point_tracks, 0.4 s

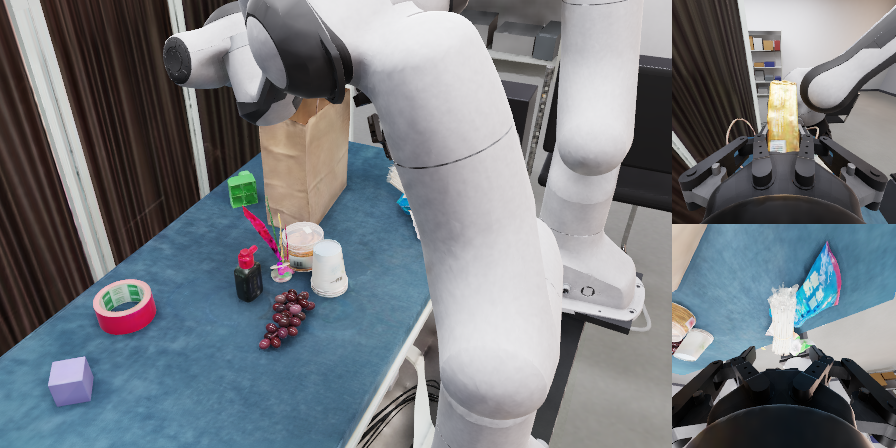R 159 -158 1308, 32 94 6, 84 -32 44, 85. L -75 -322 1169, 49 -24 83, 86 28 -43, 40. Camera 764, -2 -82 -57
0: (391.7, 98.1, 1.300)
1: (389.8, 157.7, 1.285)
2: (428.0, 144.9, 1.331)
10: (260.3, 58.7, 1.069)
11: (310.5, 60.2, 1.156)
12: (284.7, 55.2, 1.182)

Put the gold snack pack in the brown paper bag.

0: (391.6, 98.2, 1.300)
1: (389.8, 157.7, 1.284)
2: (427.9, 144.9, 1.331)
10: (264.4, 96.4, 1.117)
11: (313.0, 93.7, 1.202)
12: (288.2, 88.3, 1.228)
